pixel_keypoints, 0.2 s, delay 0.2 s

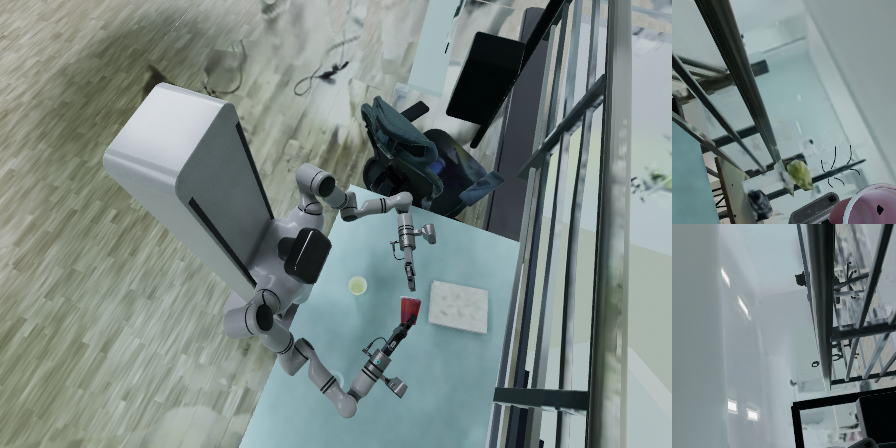R 235 304 1129, 63 -75 22, -5 24 97, 53. L 257 208 1201, 0 89 -46, -33 -43 -84, 31. Camera 1454, 0 -41 -91

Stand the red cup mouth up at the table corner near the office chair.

R551688500576642504570641496 L572546497574592500576596493
